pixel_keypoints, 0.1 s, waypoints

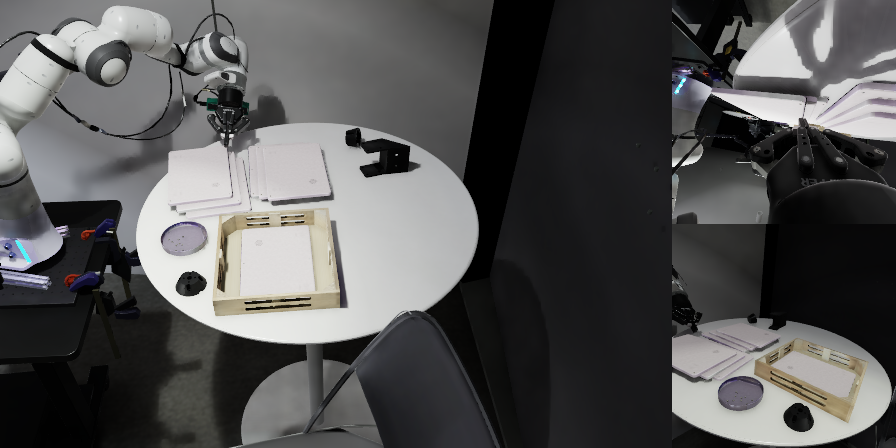R -325 -242 1745, -3 96 -29, 99 7 15, 2. Camera 1006, 0 -76 -65

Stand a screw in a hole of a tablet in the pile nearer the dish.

R400318502393369500397370499
